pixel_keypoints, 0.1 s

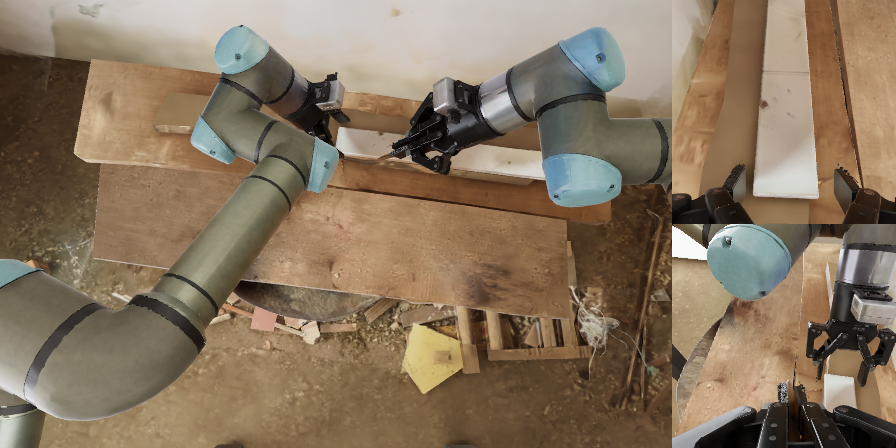R 105 -119 797, -63 21 74, 0 -96 27, 8. L 10 -171 991, 51 29 81, -12 96 -27, 73. Camera 973, 0 -26 -97

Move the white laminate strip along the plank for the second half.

R627348500565398501565380499 L472332506502403506507345504
